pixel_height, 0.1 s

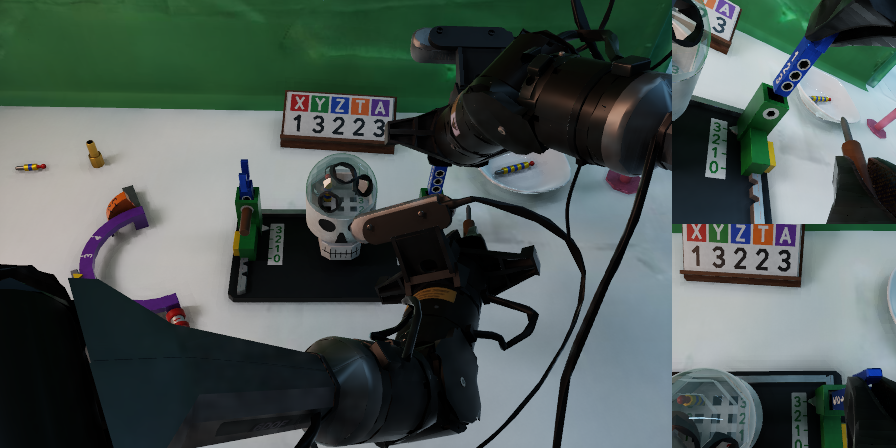R 126 387 459, -2 77 64, 100 1 2, 7. L 139 420 358, 34 32 88, 84 -52 -14, 10. Camera 537, 2 75 67, 100 -3 0

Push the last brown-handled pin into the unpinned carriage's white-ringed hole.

R445146150500500500493 L453244098499491487490
